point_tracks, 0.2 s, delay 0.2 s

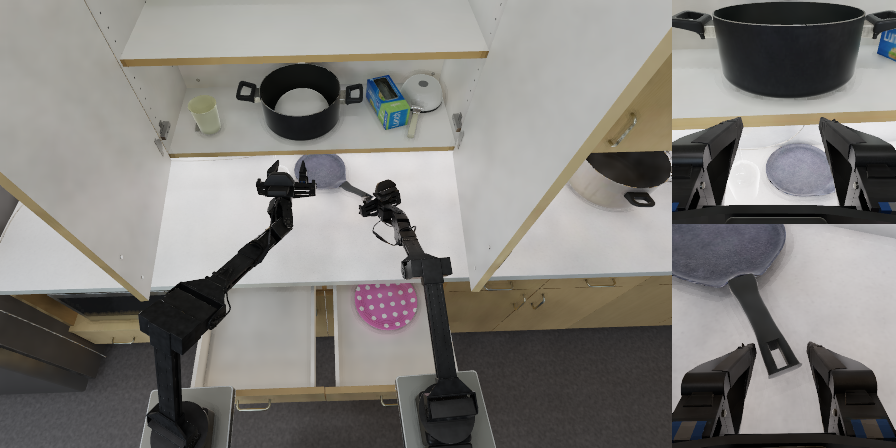R 120 -100 1383, -36 -43 83, 91 -34 22, 42. L -124 -164 1029, 3 -82 57, 100 3 -2, 62. Camera 1179, -1 -54 -84
0: (384.0, 209.7, 1.284)
1: (361.2, 199.4, 1.377)
2: (376.3, 193.9, 1.390)
10: (285.5, 198.2, 0.960)
11: (305.4, 164.2, 1.028)
12: (275.2, 163.5, 1.030)

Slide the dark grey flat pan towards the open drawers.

0: (383.8, 209.7, 1.283)
1: (366.1, 197.5, 1.380)
2: (371.0, 195.7, 1.385)
10: (285.4, 198.1, 0.960)
11: (305.2, 164.1, 1.028)
12: (275.3, 163.4, 1.029)
